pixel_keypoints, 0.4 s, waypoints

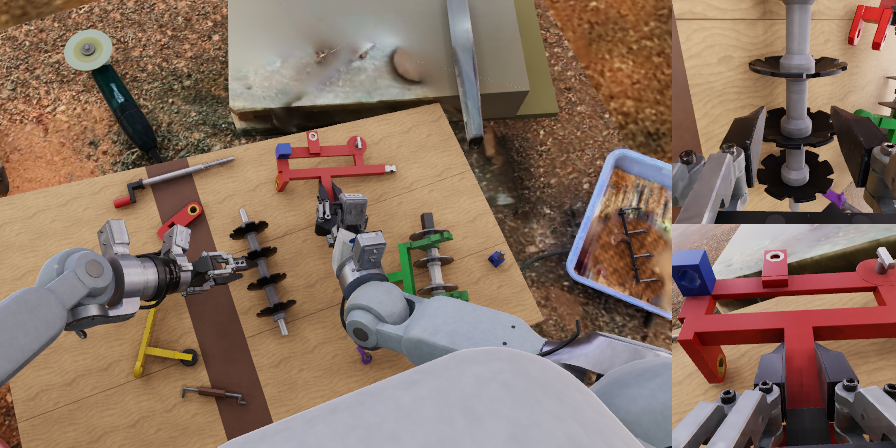R -19 -71 1135, -27 -70 66, 95 -8 30, 18. L -154 79 1060, 66 -1 75, 66 -46 -59, 43. Camera 1213, 0 -32 -95

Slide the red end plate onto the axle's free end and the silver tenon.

R508510500485441503495441498 L340578486413557485389582489
